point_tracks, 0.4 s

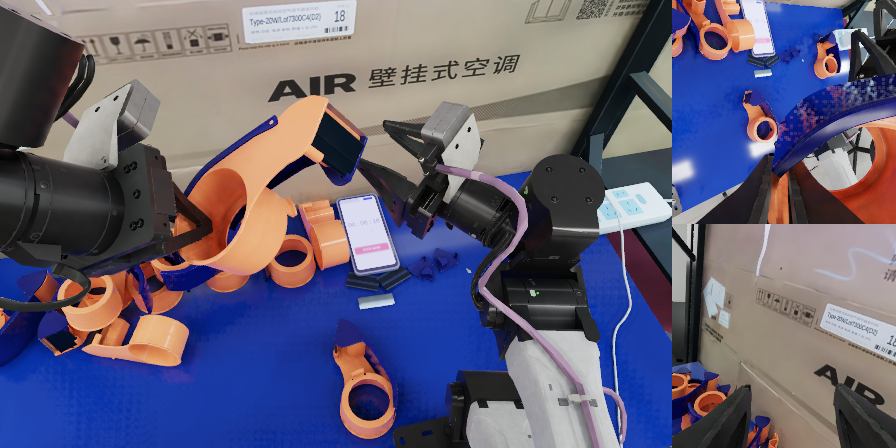R 46 -79 517, -81 -53 25, 59 -76 27, 48. L -116 3 402, 48 11 87, 85 -29 -43, 7. Camera 733, 0 -60 -80
0: (480.7, 209.0, 0.487)
1: (361.0, 172.1, 0.508)
2: (397.6, 125.5, 0.526)
10: (46.6, 206.5, 0.297)
11: (205.0, 222.8, 0.396)
12: (180.9, 232.1, 0.408)

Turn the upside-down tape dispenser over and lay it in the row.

0: (442.6, 243.9, 0.450)
1: (312.4, 221.6, 0.411)
2: (347.2, 149.8, 0.412)
10: (12.8, 144.4, 0.271)
11: (204.5, 165.6, 0.360)
12: (187.9, 172.9, 0.371)
